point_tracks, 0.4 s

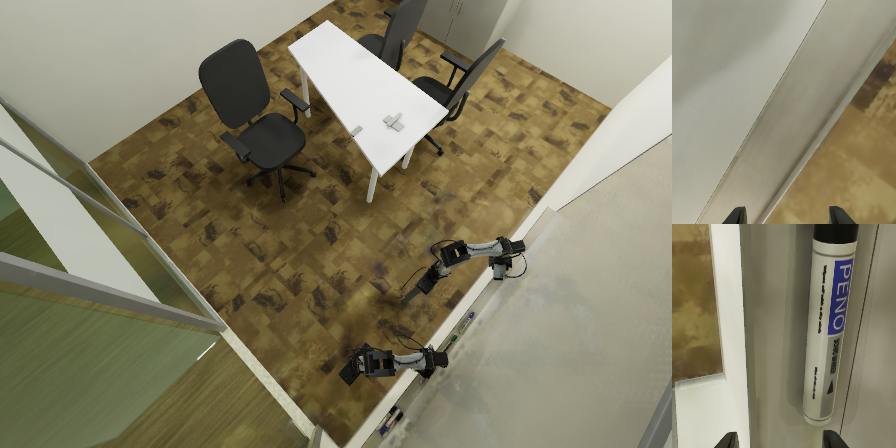R 414 711 1518, 15 65 75, 72 45 -54, 28. L 838 238 1609, 33 65 69, -90 0 43, 27. Camera 1735, 0 -40 -92
0: (423.3, 363.4, 1.428)
1: (417.7, 367.9, 1.531)
2: (426.2, 374.8, 1.505)
10: (500.3, 257.1, 1.527)
11: (494.7, 270.3, 1.620)
12: (504.9, 270.8, 1.599)

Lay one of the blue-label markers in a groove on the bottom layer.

0: (427.0, 363.1, 1.424)
1: (423.9, 367.2, 1.526)
2: (432.5, 374.3, 1.497)
10: (499.3, 257.6, 1.527)
11: (493.2, 271.6, 1.617)
12: (503.7, 272.3, 1.597)
